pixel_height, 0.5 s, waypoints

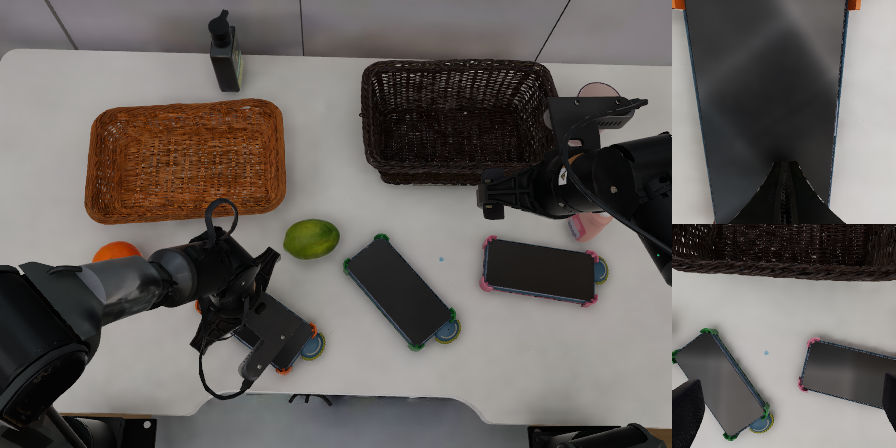R 234 670 289, -12 94 31, 99 9 10, 99. L -123 865 187, -3 100 -3, -58 -4 -81, 0. Camera 907, 1 94 35, 100 -1 0

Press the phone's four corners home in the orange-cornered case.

R526195238500501501501 L212304028502502499500
